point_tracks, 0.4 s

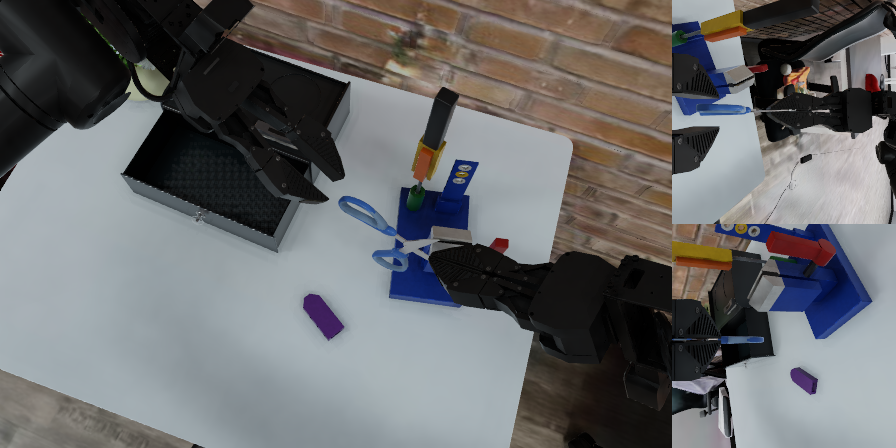R 115 45 598, -67 -20 71, -59 72 -36, 1. L -14 -45 607, 71 64 30, -56 77 -32, 27. Camera 771, 0 -38 -93
0: (550.9, 299.4, 0.513)
1: (449.5, 258.6, 0.602)
2: (438.9, 273.7, 0.595)
10: (237.8, 104.5, 0.571)
11: (310.3, 199.2, 0.600)
12: (335.2, 166.3, 0.615)

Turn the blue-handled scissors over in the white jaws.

0: (550.2, 299.6, 0.514)
1: (448.3, 260.0, 0.603)
2: (439.0, 274.9, 0.597)
10: (237.9, 104.4, 0.571)
11: (310.1, 199.5, 0.599)
12: (335.5, 165.9, 0.615)
